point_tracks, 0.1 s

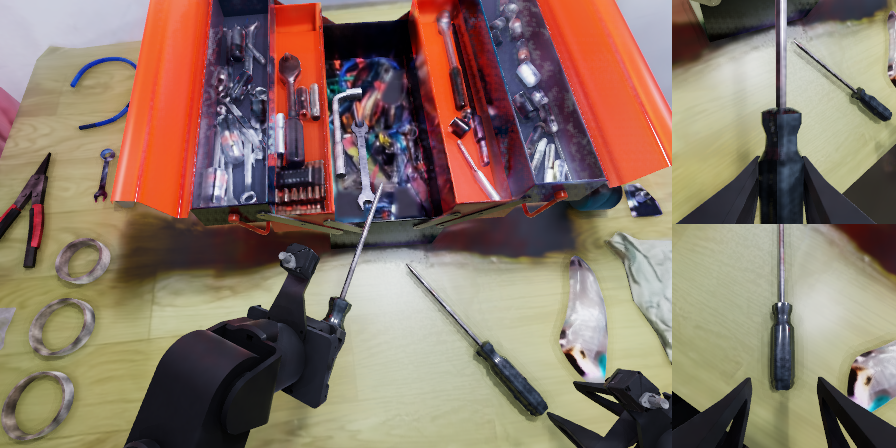R 289 223 397, -32 -3 95, 78 -57 25, 51. L -10 133 388, 48 10 87, 86 18 -49, 30. Camera 556, 0 -40 -92
0: (710.1, 481.9, 0.283)
1: (553.7, 426.6, 0.388)
2: (588.6, 385.3, 0.405)
10: (259.1, 362.4, 0.284)
11: (345.7, 342.0, 0.376)
12: (310.4, 327.6, 0.401)

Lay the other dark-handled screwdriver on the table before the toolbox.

0: (710.2, 481.9, 0.283)
1: (553.6, 426.8, 0.388)
2: (588.9, 385.1, 0.406)
10: (222.9, 413.5, 0.288)
11: (312.4, 387.5, 0.383)
12: (286.7, 370.8, 0.403)
